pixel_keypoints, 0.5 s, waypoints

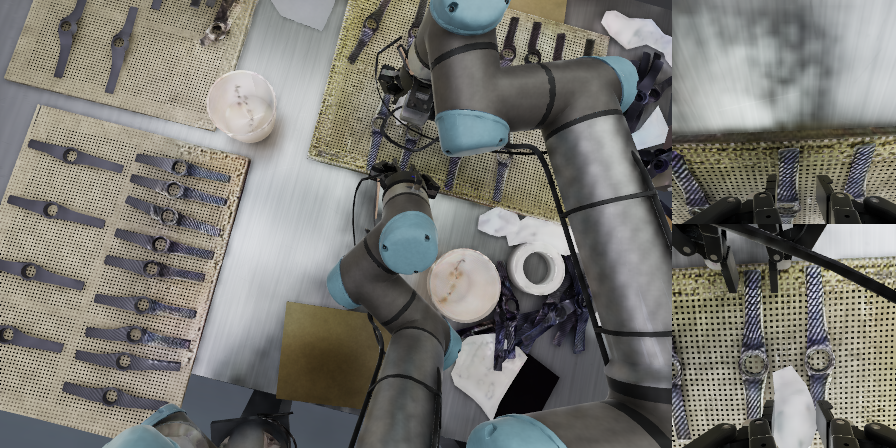R 142 -248 639, 0 -4 100, -95 -30 -1, 37. L 142 -121 679, 15 -50 85, -95 -31 -1, 36. Camera 708, 4 -10 -99

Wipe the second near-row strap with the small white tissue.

R588281498576323498568319499 L570450501555410501582423501
